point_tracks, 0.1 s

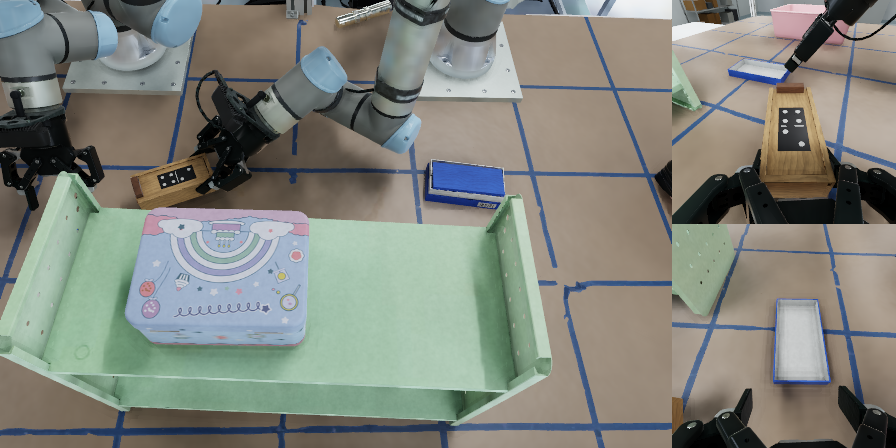R -470 -27 853, 1 91 42, -100 5 -9, 88. L -256 -88 907, -79 56 26, -42 -80 43, 63. Camera 807, 5 -49 -87
0: (45.0, 139.8, 0.803)
1: (95.0, 206.8, 0.857)
2: (29.8, 209.6, 0.848)
10: (244.5, 136.5, 0.876)
11: (189.2, 159.2, 0.925)
12: (203.1, 193.7, 0.890)

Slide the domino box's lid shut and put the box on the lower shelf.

0: (44.1, 144.2, 0.818)
1: (87.2, 214.2, 0.853)
2: (22.3, 215.1, 0.846)
10: (286.3, 126.7, 0.858)
11: (237.7, 174.2, 0.882)
12: (253.6, 188.7, 0.869)
